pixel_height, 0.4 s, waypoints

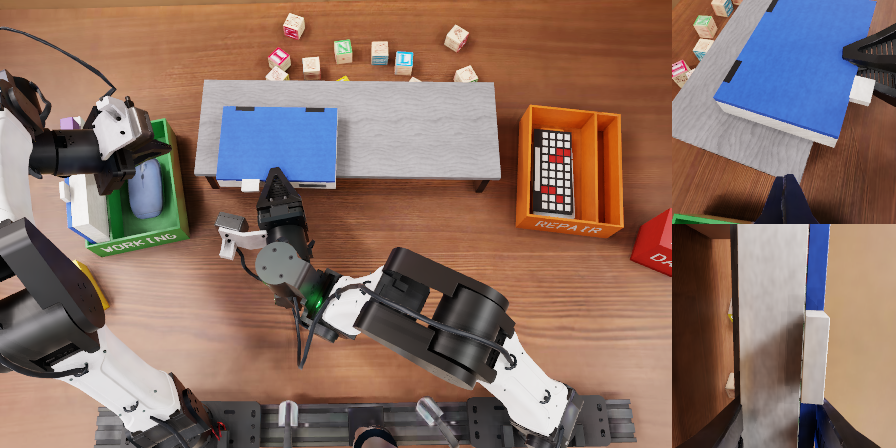R -103 796 330, -18 11 98, -2 -99 10, 33. L -258 718 346, 74 59 31, 32 9 -94, 0. Camera 902, -2 95 31, 100 2 0

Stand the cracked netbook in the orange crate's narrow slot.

R277170140505500505467 L162150184500500500500
